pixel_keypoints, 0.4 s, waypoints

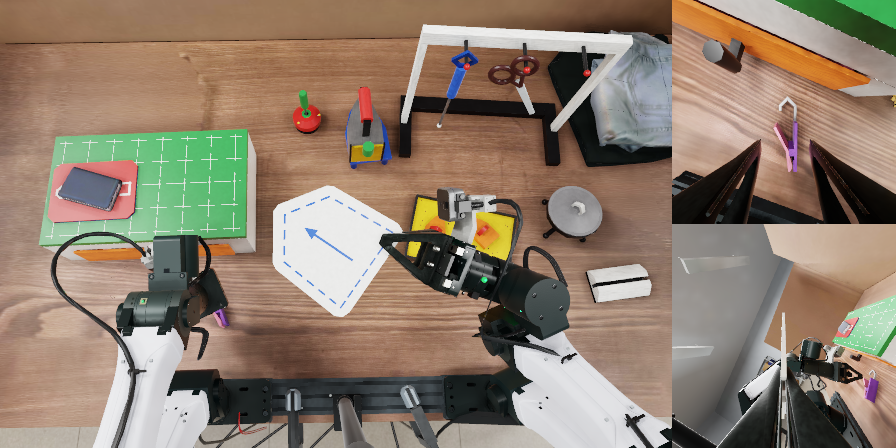R 66 22 601, -92 -33 -21, -18 -13 98, 4. L -237 122 833, -11 5 99, 91 -39 12, 49. Camera 903, 0 -32 -95

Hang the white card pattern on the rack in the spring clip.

R634570500554529503550525496 L353618505385591505345616504
